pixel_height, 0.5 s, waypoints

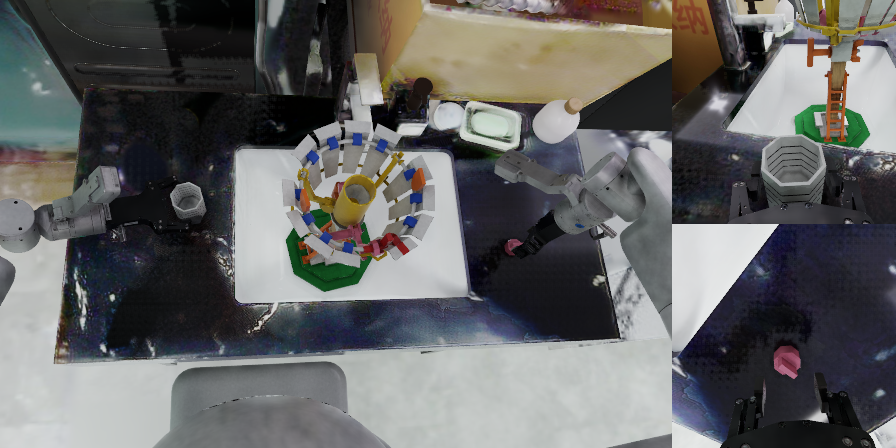R 473 823 254, 0 100 0, 67 0 74, 46. L -133 847 303, 92 26 30, 31 0 -95, 59. Camera 881, 14 94 31, 99 -15 0

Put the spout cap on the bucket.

R527240059500500500499 L161205056502501501501
